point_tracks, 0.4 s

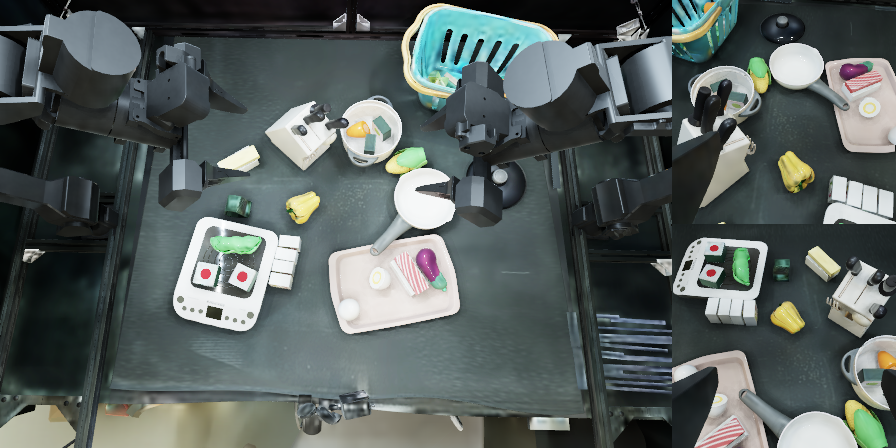R 117 -84 530, -70 11 71, 13 -95 28, 83. L -122 -103 521, 76 10 64, 9 96 -26, 86. Camera 767, 0 -27 -96
0: (523.6, 132.0, 0.445)
1: (425.1, 195.4, 0.516)
2: (430.5, 121.7, 0.544)
10: (136.0, 115.4, 0.444)
11: (240.0, 180.8, 0.507)
12: (237.2, 103.8, 0.535)

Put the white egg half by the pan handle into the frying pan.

0: (447.6, 209.6, 0.491)
1: (393.1, 254.1, 0.592)
2: (406.1, 198.0, 0.613)
10: (66.0, 113.3, 0.429)
11: (182.2, 180.9, 0.492)
12: (182.3, 101.6, 0.520)
